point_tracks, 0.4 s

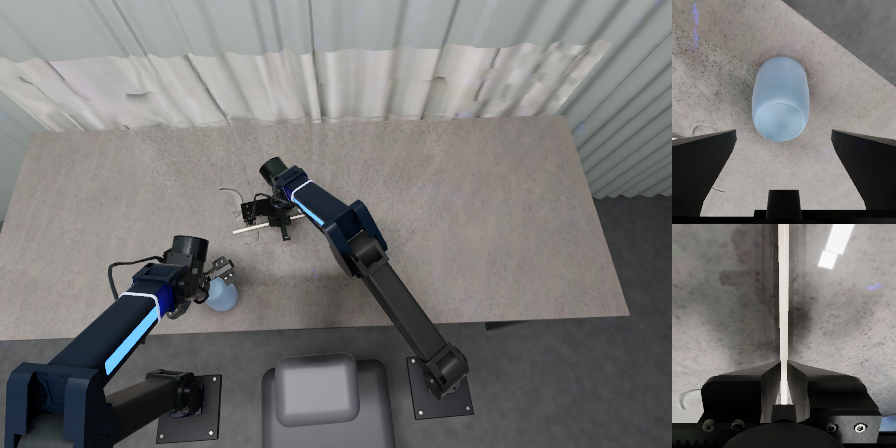R -179 -7 1047, -40 40 82, 25 91 -33, 5. L -299 150 854, -11 21 97, -82 53 -21, 83. Camera 994, 0 -37 -93
0: (284.6, 202.4, 0.948)
1: (271.7, 217.6, 1.052)
2: (273.4, 225.7, 1.043)
10: (191.9, 286.8, 0.737)
11: (185.6, 301.9, 0.843)
12: (225.6, 276.5, 0.864)

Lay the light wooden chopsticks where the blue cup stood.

0: (285.0, 204.8, 0.956)
1: (271.1, 217.3, 1.061)
2: (274.3, 231.9, 1.045)
10: (191.9, 286.9, 0.737)
11: (185.4, 302.2, 0.843)
12: (225.8, 276.6, 0.864)
